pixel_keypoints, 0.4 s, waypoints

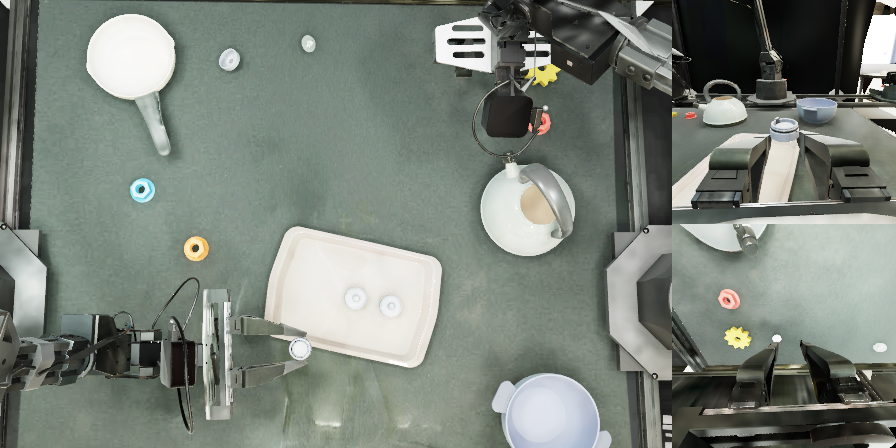R 187 -203 819, -3 9 100, -100 1 -3, 30. L -46 147 748, 100 -1 -5, 0 99 -11, 24. Camera 856, 3 -11 -99

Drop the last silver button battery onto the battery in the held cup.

R680192536674250530633250531 L363684500462706501462661499
